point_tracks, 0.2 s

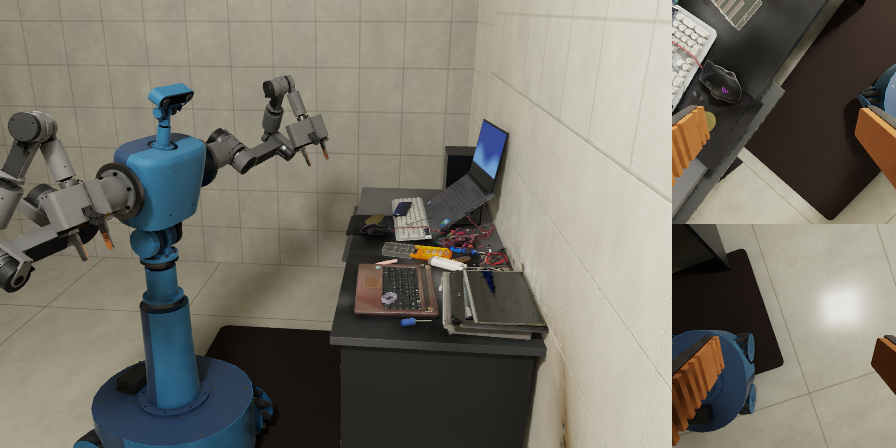R -542 57 1340, 34 93 17, -42 31 -86, 68. L -67 -236 2157, 35 93 13, -83 37 -41, 68. Base. Head 0 32. Camera 834, 0 -94 -34
0: (75.0, 200.0, 1.320)
1: (111.3, 242.9, 1.378)
2: (81.6, 256.2, 1.302)
10: (305.9, 128.2, 2.142)
11: (307.3, 163.3, 2.139)
12: (327.7, 155.4, 2.175)
base: (0.000, 0.000, 0.000)
head: (0.000, 0.563)

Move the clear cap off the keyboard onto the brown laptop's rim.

0: (74.9, 200.0, 1.320)
1: (111.2, 242.9, 1.377)
2: (81.6, 256.3, 1.302)
10: (305.9, 128.2, 2.142)
11: (307.4, 163.3, 2.139)
12: (327.7, 155.5, 2.175)
base: (0.009, -0.002, -0.012)
